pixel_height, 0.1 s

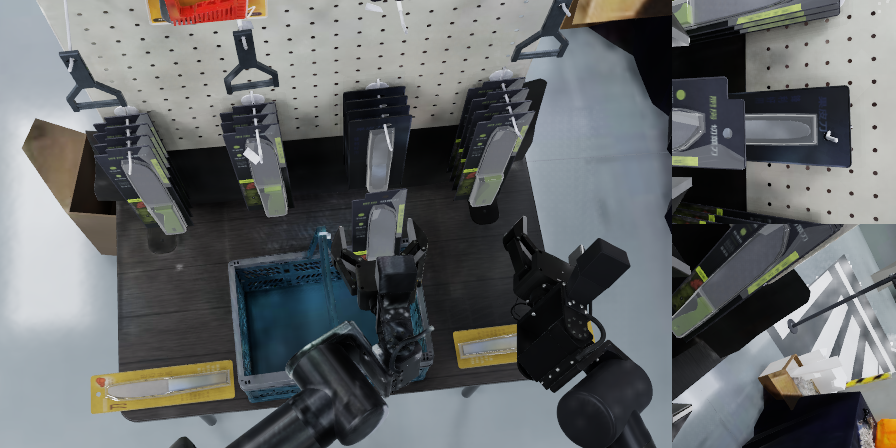R 301 1119 404, 16 46 87, 88 33 -34, 90. L 56 1115 418, -12 24 96, 99 0 13, 91. Camera 1412, 0 94 35, 100 0 0

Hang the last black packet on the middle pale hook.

R548235293500500500501 L380226294500500500501
